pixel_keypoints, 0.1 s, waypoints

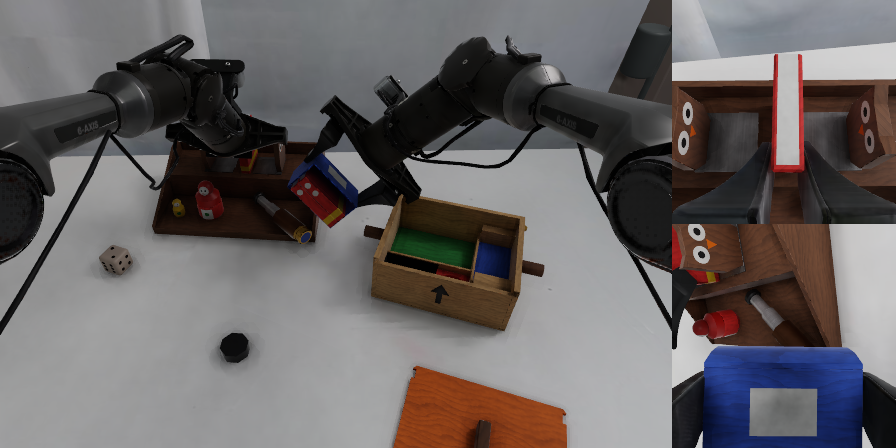R 1 -64 614, -65 38 66, 68 66 30, 81. L -143 -114 692, 7 13 99, 100 5 -8, 14. Camera 485, -1 -74 -67

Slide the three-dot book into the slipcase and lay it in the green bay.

R567363499485406510514452490 L373314445407363456394362454
